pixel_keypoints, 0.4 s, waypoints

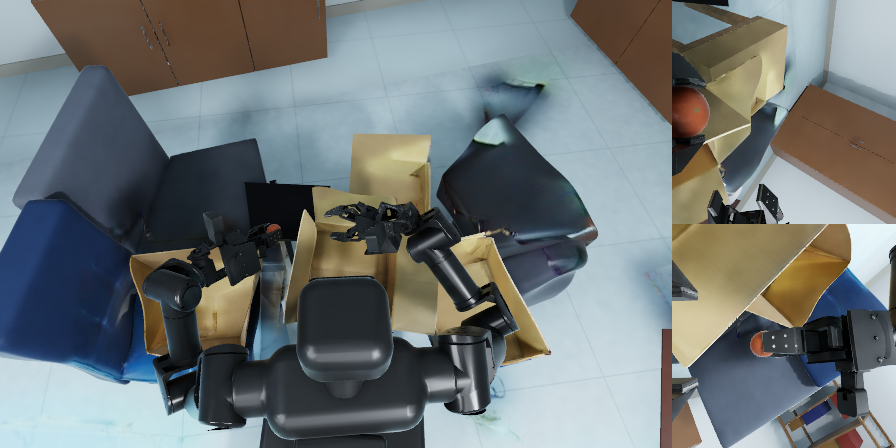R -14 2 1106, -94 6 35, -21 -89 -40, 56. L -177 21 1125, 72 -43 54, 68 31 -66, 36. Camera 1401, -2 -50 -87

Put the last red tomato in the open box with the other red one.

R536486493496510488490470477 L417527487460503479451494477
